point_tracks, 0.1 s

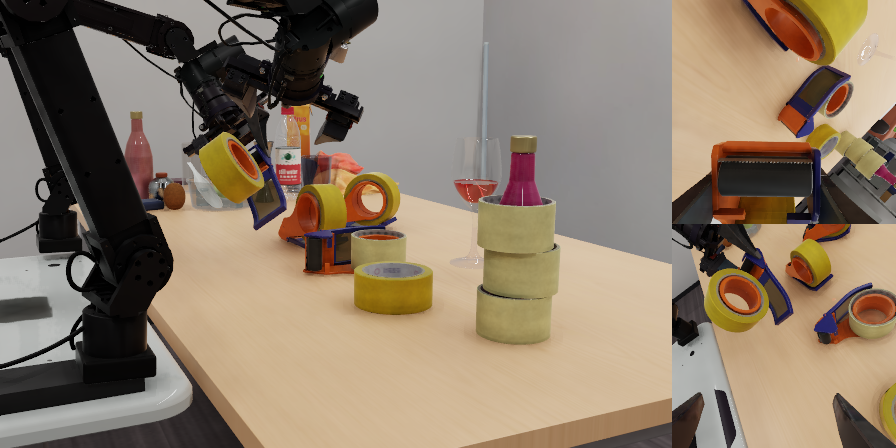R -65 -127 978, -17 40 90, 92 39 0, 87. L -143 -103 1271, 52 84 -15, 82 -54 -20, 60. Camera 288, 0 -98 -18
0: (297.1, 69.2, 0.870)
1: (246.5, 108.0, 0.977)
2: (324.1, 140.4, 0.978)
10: (213.6, 102.8, 1.289)
11: (268.9, 148.2, 1.263)
12: (230.6, 175.3, 1.279)

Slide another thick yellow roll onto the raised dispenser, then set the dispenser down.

0: (306.6, 75.4, 0.858)
1: (243.5, 109.7, 0.958)
2: (325.5, 134.6, 0.978)
10: (217.3, 112.4, 1.304)
11: (249.4, 170.8, 1.271)
12: (228.1, 180.0, 1.277)
